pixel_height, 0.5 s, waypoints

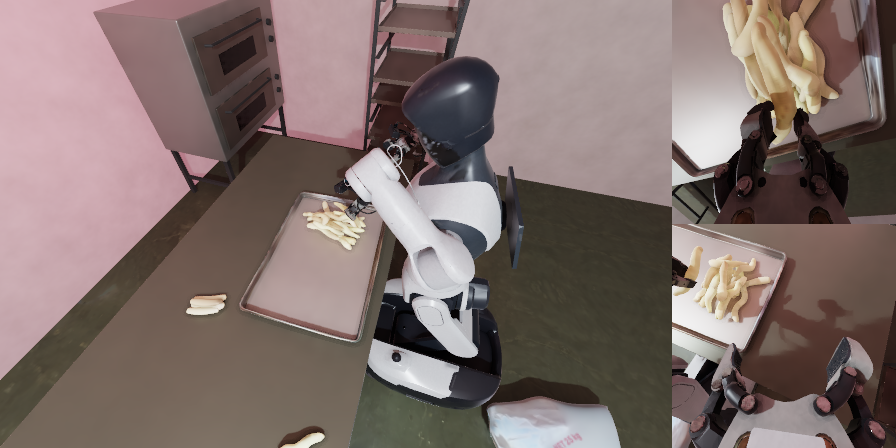R 238 780 1117, -81 58 -5, -8 -2 100, 120. L 70 879 829, -36 91 18, 63 10 77, 26. Camera 1016, 0 75 66, 100 0 0

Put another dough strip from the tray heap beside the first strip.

L311219170510475505498
